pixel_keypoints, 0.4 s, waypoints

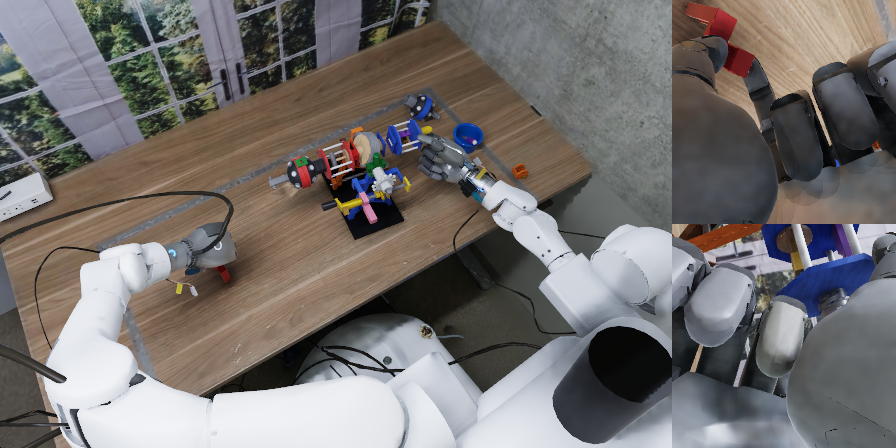R 184 -197 1147, -93 -18 -33, 26 31 -91, 67, tips -67 -116 238, -68 -200 238, -24 -130 145, -1 -129 144, 15 -131 138. L -276 80 1111, -34 11 94, 73 -60 33, 12, tips -51 158 218, -52 178 219, -26 152 124, -7 162 127, 13 158 114. Camera 1093, 0 -50 -87

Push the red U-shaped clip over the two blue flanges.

R621392500574373483582377517t500500500i500501500r500500500l500500500 L385544487382543487375552490t500500500i500500500
